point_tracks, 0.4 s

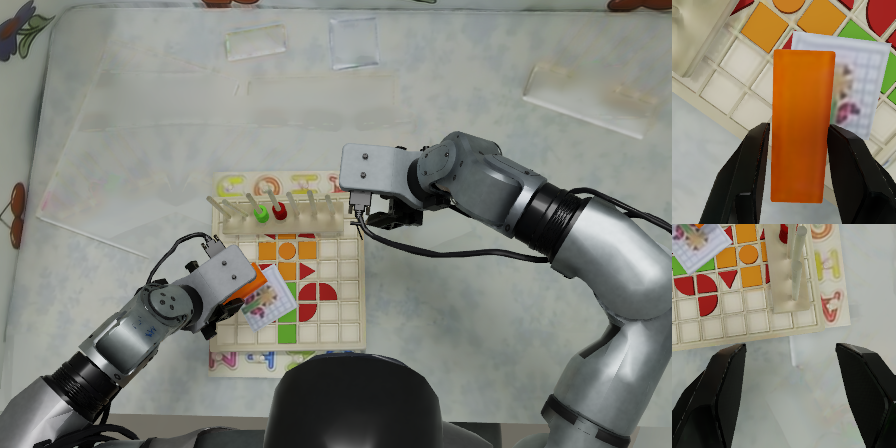R 47 -30 733, -46 15 88, 13 -96 24, 49. L -141 91 820, 36 -5 93, 58 80 -18, 32. Camera 876, -10 -18 -98
0: (434.8, 177.1, 0.628)
1: (371.7, 226.8, 0.725)
2: (378.5, 172.3, 0.741)
10: (177.7, 307.4, 0.709)
11: (241.8, 307.2, 0.816)
12: (220.8, 275.8, 0.825)

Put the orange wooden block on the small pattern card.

0: (435.0, 177.2, 0.628)
1: (371.8, 227.0, 0.725)
2: (378.7, 172.2, 0.741)
10: (203.1, 308.5, 0.718)
11: (258.5, 303.3, 0.827)
12: (251.5, 290.6, 0.831)
